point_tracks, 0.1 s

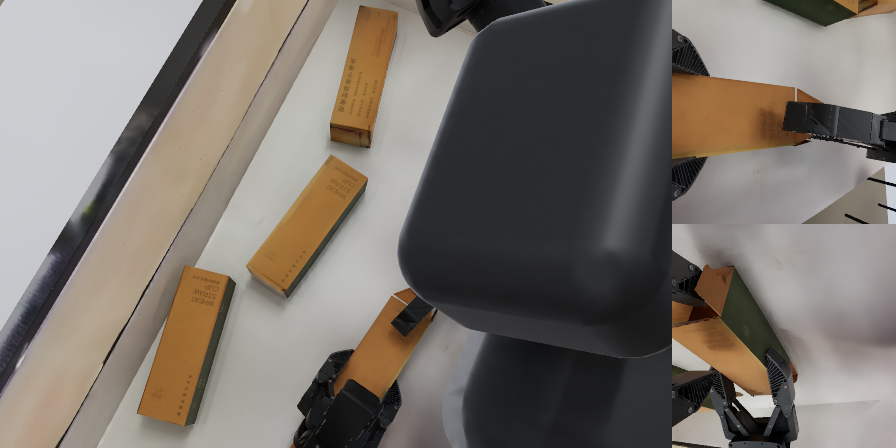R 96 133 821, -60 71 36, -39 13 -91, 60. L 47 204 833, 40 -38 83, 82 55 -15, 66. Camera 901, 0 -26 -97
0: (466.8, 261.0, 0.777)
1: (414.6, 313.9, 0.857)
2: (397.7, 330.4, 0.784)
10: (334.7, 429.2, 0.733)
11: (395.9, 390.0, 0.827)
12: (344.0, 353.5, 0.840)

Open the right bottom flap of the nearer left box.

0: (468.0, 251.7, 0.780)
1: (414.8, 304.6, 0.860)
2: (398.5, 320.3, 0.786)
10: (334.7, 429.2, 0.733)
11: (392.4, 387.5, 0.828)
12: (347.4, 355.9, 0.839)
